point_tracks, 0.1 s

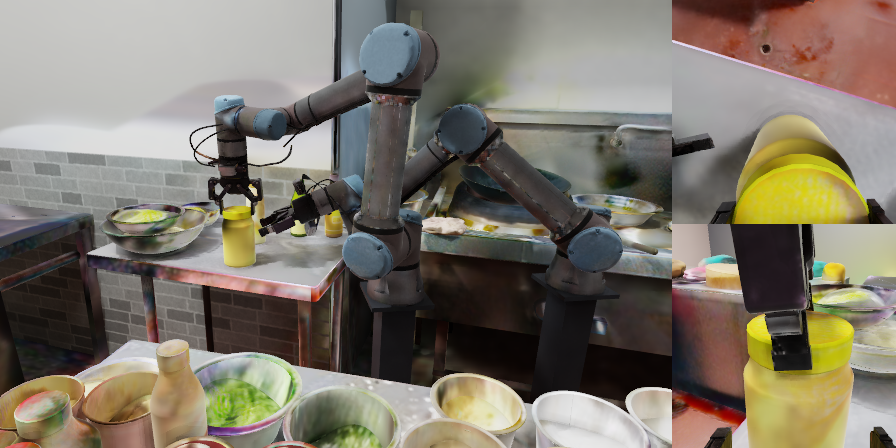R -219 14 1315, -92 39 1, -11 -29 95, 88. L -279 -30 1296, -2 91 41, -100 -2 1, 82. Camera 539, 1 -96 -29
0: (298.3, 212.3, 1.314)
1: (259.1, 234.5, 1.264)
2: (260.8, 223.4, 1.366)
10: (234.4, 172.8, 1.246)
11: (219.4, 212.9, 1.296)
12: (255.6, 213.7, 1.295)

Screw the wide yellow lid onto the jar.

0: (293.9, 214.4, 1.315)
1: (254.6, 236.6, 1.265)
2: (256.5, 225.4, 1.367)
10: (234.3, 172.9, 1.246)
11: (226.4, 213.2, 1.296)
12: (248.5, 213.7, 1.295)
